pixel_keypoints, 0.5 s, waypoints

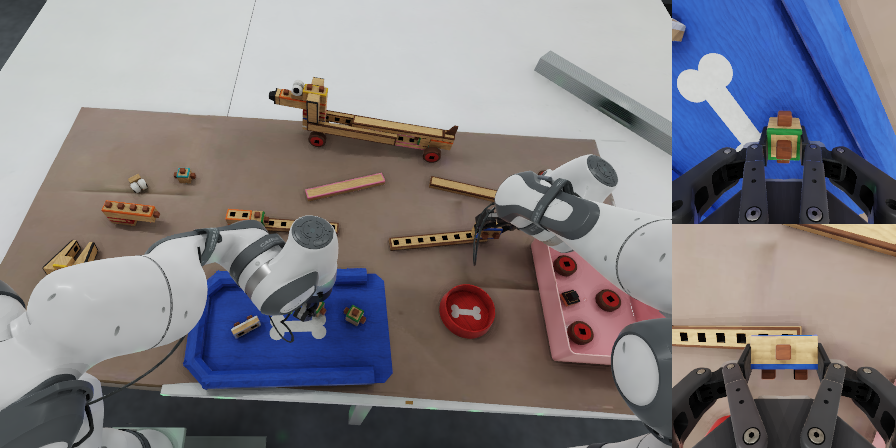R 383 12 1071, -28 31 91, 96 6 27, 64. L -48 190 988, -3 52 86, 50 -74 46, 32. Camera 975, 2 -51 -86

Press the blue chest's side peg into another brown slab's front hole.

R681482503642503509658505499 L478597497481620490477631505
